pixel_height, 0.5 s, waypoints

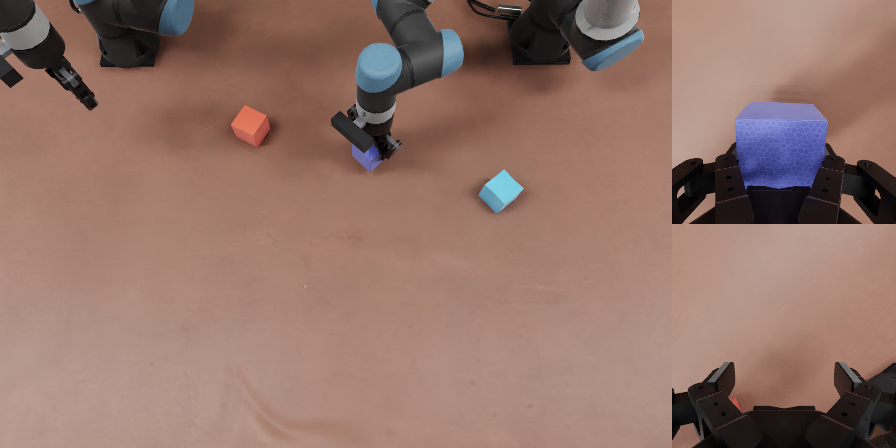R -494 767 539, 0 100 0, -72 0 69, 85. L 66 981 533, 2 100 0, -70 1 71, 50. Camera 1047, -2 94 33, 100 2 0

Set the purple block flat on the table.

R077090279500500500499 L372144078500500501460
